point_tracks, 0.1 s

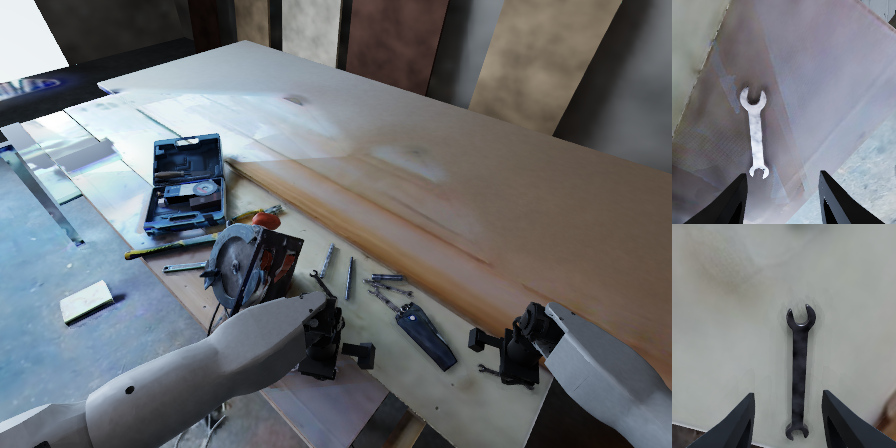R 388 336 755, 0 73 69, 37 -64 67, 42. L -29 301 702, 0 71 70, -18 69 -70, 44. Base. Camera 812, -1 -71 -70
0: (527.4, 347.0, 0.673)
1: (506.2, 384.9, 0.735)
2: (506.9, 359.4, 0.776)
10: (320.1, 339.4, 0.618)
11: (319.0, 381.6, 0.679)
12: (325.3, 351.7, 0.724)
base: (0.000, 0.000, 0.000)

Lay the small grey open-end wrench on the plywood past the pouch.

0: (537.7, 337.4, 0.646)
1: (514.5, 376.7, 0.710)
2: (515.2, 350.2, 0.751)
10: (320.1, 339.4, 0.618)
11: (318.9, 381.9, 0.679)
12: (325.4, 351.5, 0.724)
